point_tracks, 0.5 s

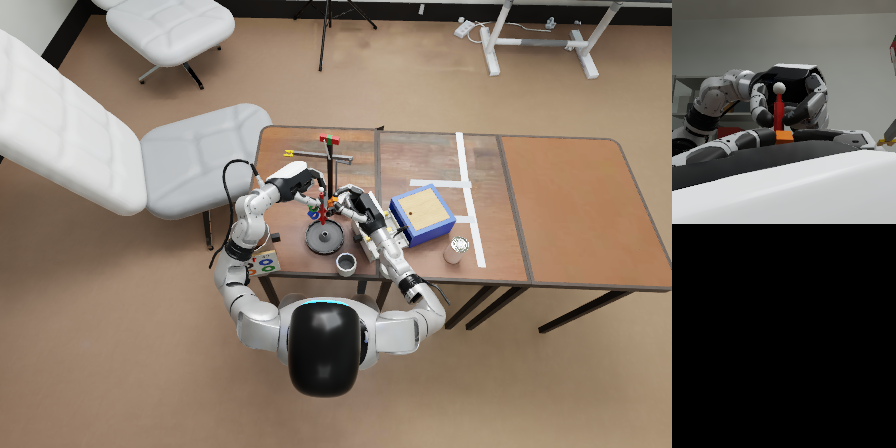R -1 -66 1004, -84 -25 -48, -2 -88 48, 13, tips -19 122 166, -20 145 170, -20 111 95, -39 113 88, -57 125 83. L -35 -69 982, 73 49 47, 30 -85 43, 11, tips 5 123 166, 5 146 168, 13 112 98, 34 115 95, 53 125 92. Camera 1067, 0 -49 -87
0: (370.8, 211.4, 1.062)
1: (335.8, 205.0, 0.996)
2: (335.6, 194.7, 1.012)
3: (-0.019, 0.122, 0.166)
4: (-0.020, 0.145, 0.170)
5: (-0.020, 0.111, 0.095)
6: (-0.039, 0.113, 0.088)
7: (-0.057, 0.125, 0.083)
10: (286.7, 172.7, 0.926)
11: (324.5, 193.1, 0.989)
12: (320.8, 202.8, 0.976)
13: (0.005, 0.123, 0.166)
14: (0.005, 0.146, 0.168)
15: (0.013, 0.112, 0.098)
16: (0.034, 0.115, 0.095)
17: (0.053, 0.125, 0.092)

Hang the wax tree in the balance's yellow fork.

0: (370.4, 212.3, 1.065)
1: (335.4, 205.3, 1.001)
2: (335.3, 196.2, 1.015)
10: (286.6, 172.5, 0.927)
11: (323.9, 194.5, 0.987)
12: (321.3, 201.1, 0.978)
